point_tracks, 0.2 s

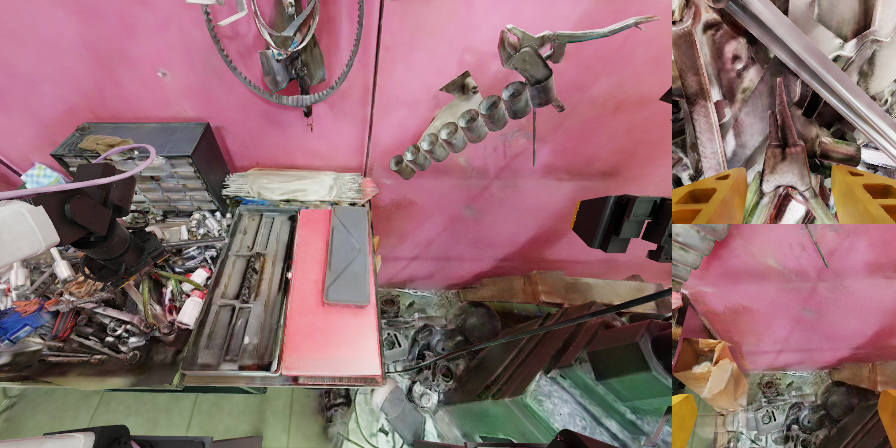R 361 -13 330, 2 -30 95, 100 2 -2, 94. L -381 83 522, -27 40 88, 66 -59 47, 43. Camera 557, -1 -61 -79
0: (775.3, 251.7, 0.215)
1: (578.5, 212.3, 0.331)
2: (671.6, 214.4, 0.329)
10: (114.6, 246.4, 0.416)
11: (158.6, 255.9, 0.536)
12: (126.6, 277.0, 0.507)

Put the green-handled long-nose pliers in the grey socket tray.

10: (120.1, 252.6, 0.429)
11: (161.8, 261.5, 0.549)
12: (130.7, 282.0, 0.519)
